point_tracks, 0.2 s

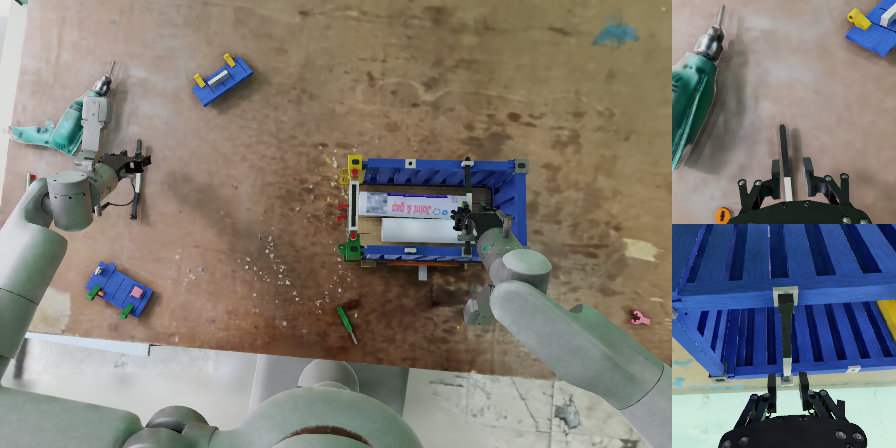R 232 -24 902, 1 -40 92, -100 -3 -1, 21. L -420 -138 1098, 2 -40 92, 100 6 1, 22. Camera 1150, 0 -12 -99
0: (493.1, 240.6, 0.792)
1: (486.7, 210.2, 0.902)
2: (462.0, 209.6, 0.902)
10: (106.3, 175.1, 0.988)
11: (140.7, 157.0, 1.098)
12: (120.1, 155.7, 1.098)

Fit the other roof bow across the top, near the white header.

10: (104.2, 176.1, 0.992)
11: (137.8, 158.1, 1.102)
12: (117.3, 157.4, 1.102)
